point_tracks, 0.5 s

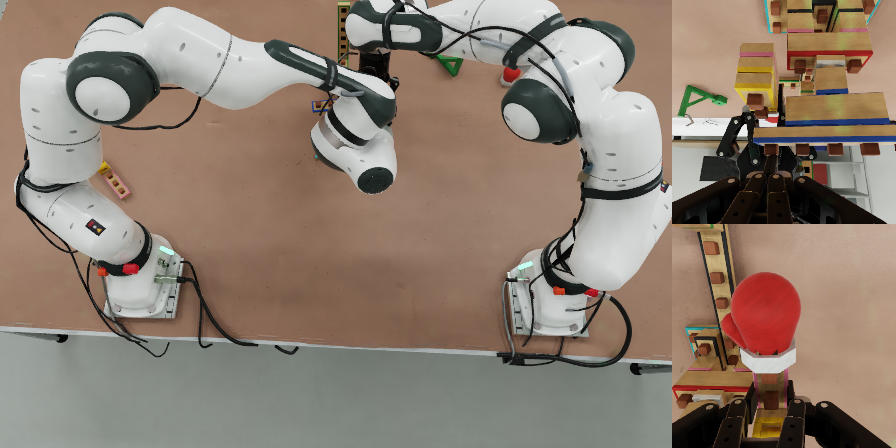R 94 -311 1192, -1 66 75, 100 -1 2, 32. L 81 -314 1088, 2 -67 75, -100 -1 1, 0. Camera 1138, -1 -36 -93
0: (373.9, 68.0, 1.102)
1: (361.2, 109.2, 1.192)
2: (380.2, 109.1, 1.193)
10: (370.6, 120.7, 0.999)
11: (364.6, 96.9, 1.088)
12: (372.8, 96.9, 1.088)

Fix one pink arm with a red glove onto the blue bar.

0: (367.5, 67.2, 1.102)
1: (363.4, 108.3, 1.192)
2: (370.8, 107.6, 1.193)
10: (370.6, 120.2, 0.998)
11: (364.4, 96.5, 1.088)
12: (372.5, 96.5, 1.087)
